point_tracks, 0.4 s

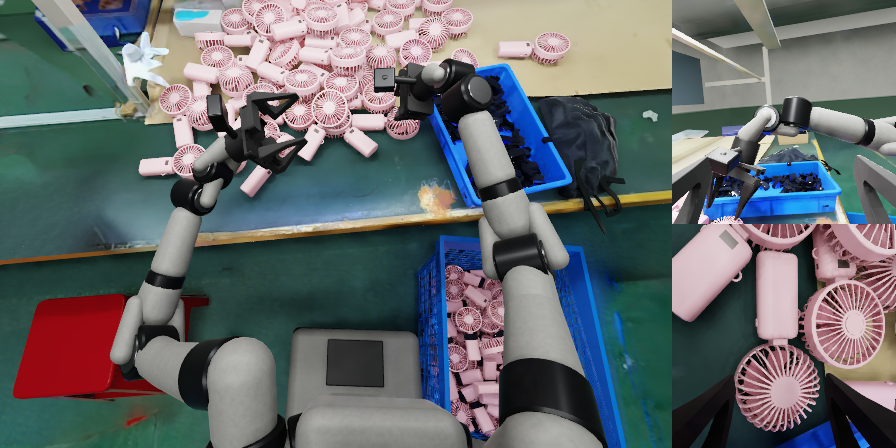R 148 -279 727, -34 5 94, 2 -100 6, 57. L -68 -179 526, 90 -29 -33, 19 93 -31, 89. Camera 678, -2 -38 -93
0: (430.2, 81.4, 0.615)
1: (398.5, 121.9, 0.725)
2: (398.7, 90.3, 0.730)
10: (240.3, 145.6, 0.566)
11: (300.9, 146.8, 0.510)
12: (291.6, 94.1, 0.543)

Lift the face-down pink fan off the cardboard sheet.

0: (409.9, 96.4, 0.652)
1: (384.1, 132.2, 0.765)
2: (384.4, 101.5, 0.768)
10: (240.1, 145.6, 0.565)
11: (300.9, 147.1, 0.509)
12: (291.5, 93.8, 0.543)
